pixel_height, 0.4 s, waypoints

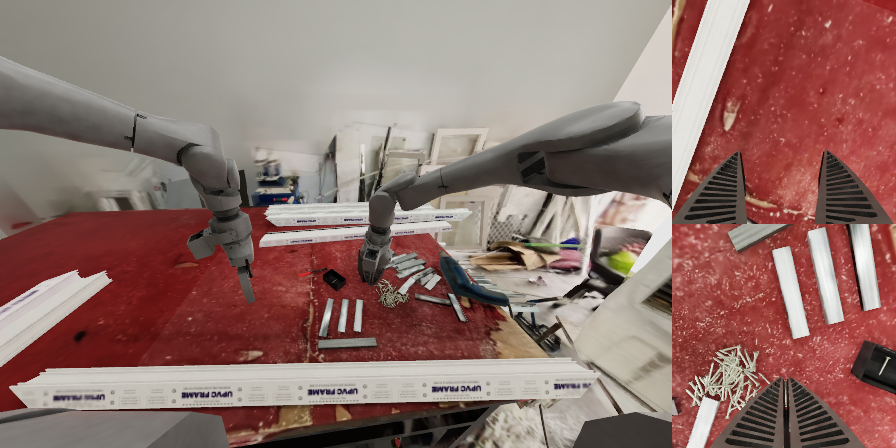R 129 532 502, -1 100 6, -91 -3 41, 2. L -262 442 402, 0 100 0, -41 0 91, 91. Base. Camera 595, 0 49 87, 100 0 0

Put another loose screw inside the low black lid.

R342274067506524502498 L250286153500500500501 B500500500
